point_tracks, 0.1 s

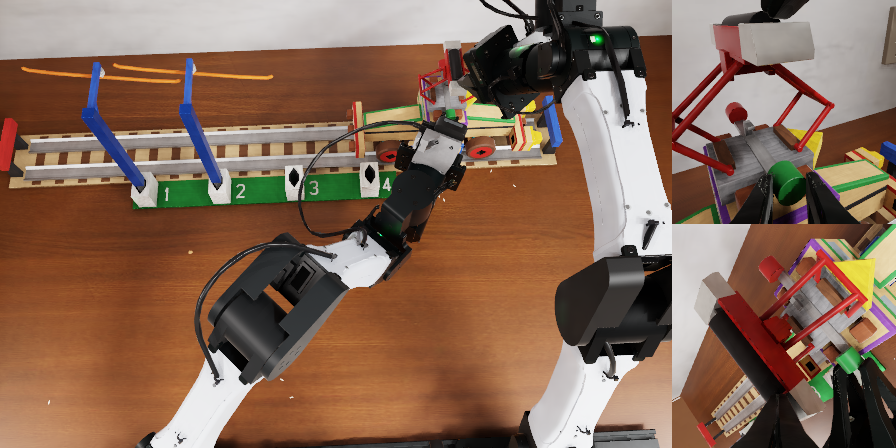R 184 -204 786, -41 -14 90, 52 78 35, 0. L 172 -155 857, 40 -86 31, 91 38 -14, 18. Camera 899, 0 -37 -93
0: (527.5, 70.0, 0.678)
1: (463.1, 73.5, 0.783)
2: (469.3, 85.9, 0.790)
10: (419.9, 188.8, 0.819)
11: (459.5, 127.5, 0.854)
12: (436.3, 118.8, 0.859)

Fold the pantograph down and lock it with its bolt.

0: (524.1, 75.1, 0.688)
1: (461.4, 80.7, 0.794)
2: (467.7, 92.8, 0.800)
10: (419.9, 188.7, 0.819)
11: (457.5, 126.7, 0.854)
12: (438.3, 119.5, 0.859)
